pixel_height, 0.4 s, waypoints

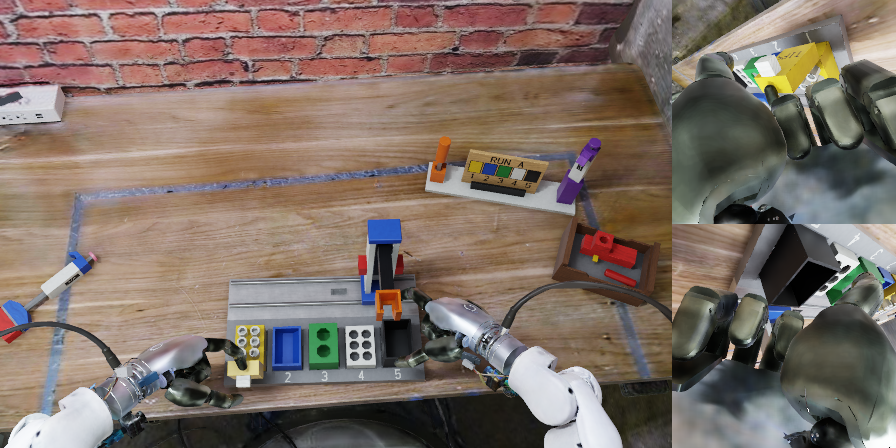R 113 1046 387, -71 70 -2, 2 -1 -100, 94, tips -14 -109 247, -12 -221 248, 12 -136 156, 36 -137 149, 50 -146 133. L -154 1000 291, 67 71 -20, -2 28 96, 44, tips -44 144 230, -43 201 228, -16 150 130, 6 152 125, 21 164 111. Camera 1134, 0 87 50, 100 0 0

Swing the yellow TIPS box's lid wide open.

R403335088500500500502t500499500i500501500 L236393132500500500499i500500500l500500500
